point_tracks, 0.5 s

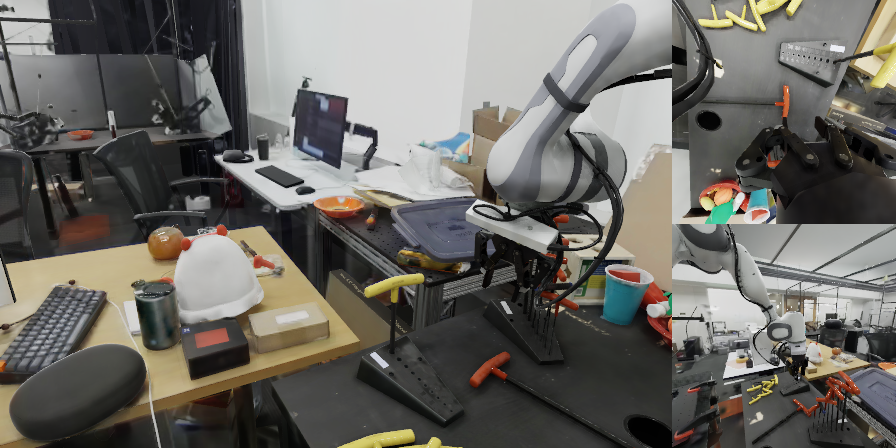R 305 120 821, -9 89 45, -70 -38 60, 53. Camera 610, 0 -93 -36
0: (519.2, 231.9, 0.767)
1: (520.1, 298.7, 0.799)
2: (483.2, 280.1, 0.843)

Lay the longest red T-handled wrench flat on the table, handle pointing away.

0: (523.6, 230.9, 0.756)
1: (526.0, 299.4, 0.784)
2: (488.1, 281.2, 0.830)
